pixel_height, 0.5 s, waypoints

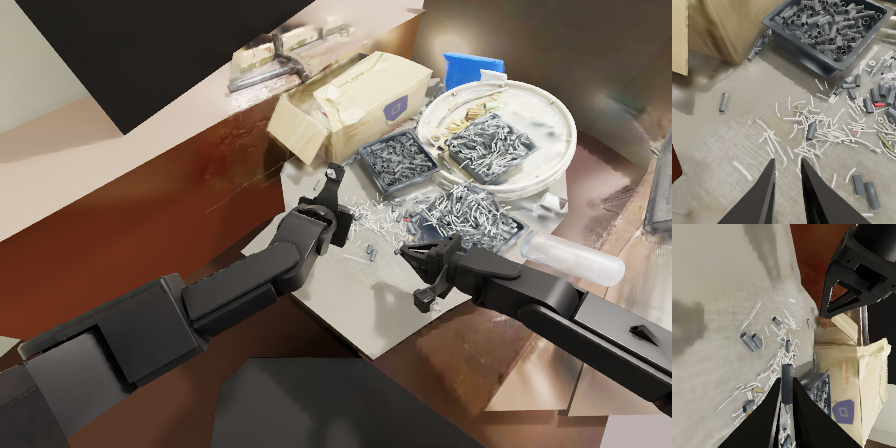R 133 516 239, -71 44 54, -18 -86 47, 8. L 0 515 329, 29 67 68, 92 1 -40, 19. Base. Camera 602, 0 86 50, 100 0 0

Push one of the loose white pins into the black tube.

R401245094530495511494 L341202057504468498502
